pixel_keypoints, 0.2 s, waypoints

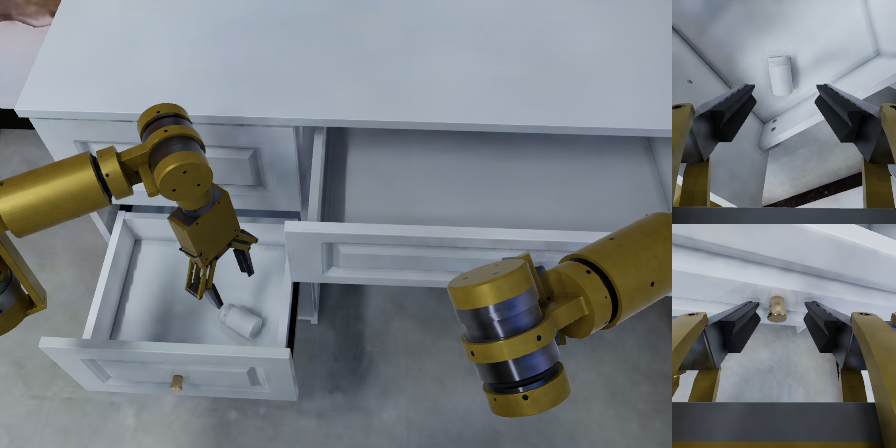R 241 71 831, 26 -14 96, 96 -10 -27, 47. L -174 104 1043, 8 58 81, 61 -67 42, 63. Camera 649, 0 -54 -84

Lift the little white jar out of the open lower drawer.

R681614500652581500707576499 L377554535414583530385643526
